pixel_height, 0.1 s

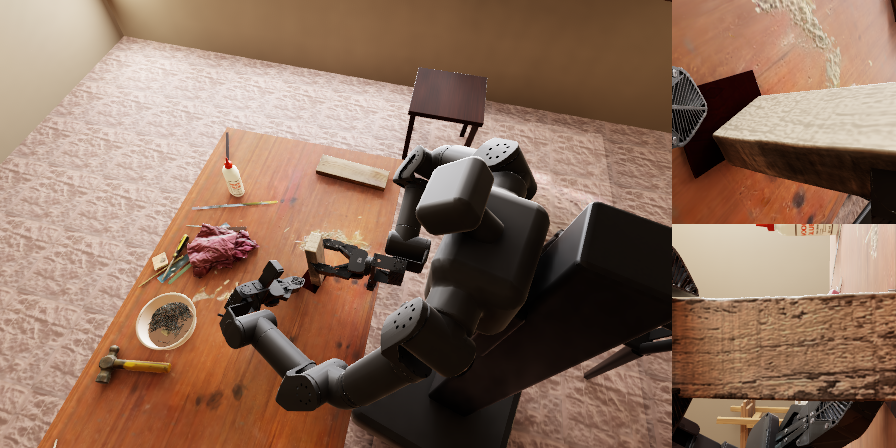R -71 1011 547, -96 2 27, -27 1 -96, 62. L -123 1148 521, 61 61 50, 63 1 -78, 0. Camera 1167, -1 84 55, 100 1 0

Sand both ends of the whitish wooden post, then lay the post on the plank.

R314256153500500502459 L301284012498500500500
